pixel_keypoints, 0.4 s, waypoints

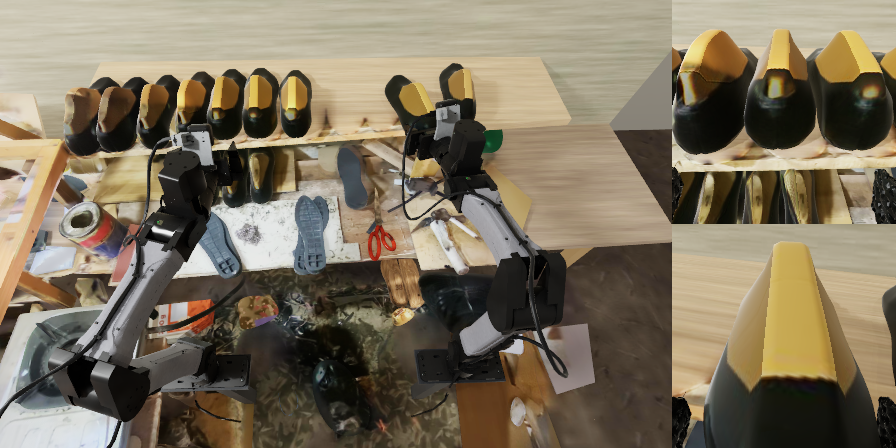R 218 -242 896, -25 -70 66, 97 -22 14, 93. L -267 -163 784, -6 -74 67, 100 -4 4, 94. Camera 952, 0 -52 -85

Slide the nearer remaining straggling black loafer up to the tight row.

R606394513571355514601347508 L366443500405386500348388500
